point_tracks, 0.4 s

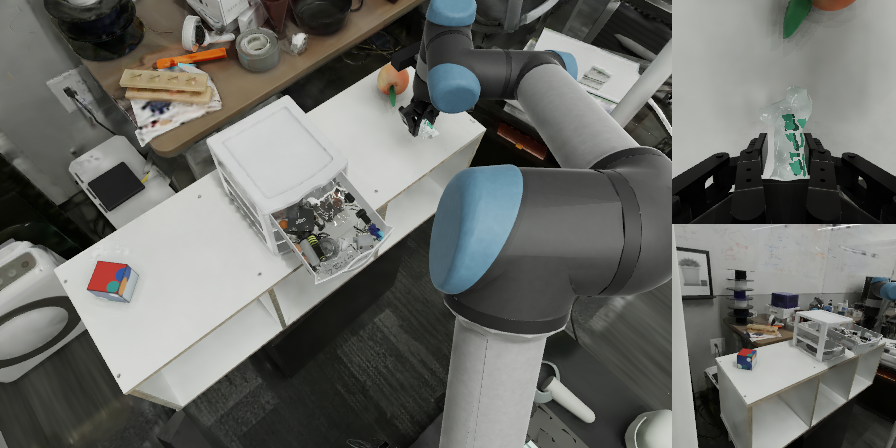R 185 -214 997, 0 46 89, 84 -48 25, 32. Camera 844, 0 -46 -89
0: (432.5, 84.2, 0.891)
1: (412.3, 129.7, 0.991)
2: (431.6, 119.5, 1.004)

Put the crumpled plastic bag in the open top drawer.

0: (420.4, 80.2, 0.736)
1: (406.8, 132.1, 0.839)
2: (412.3, 124.9, 0.846)
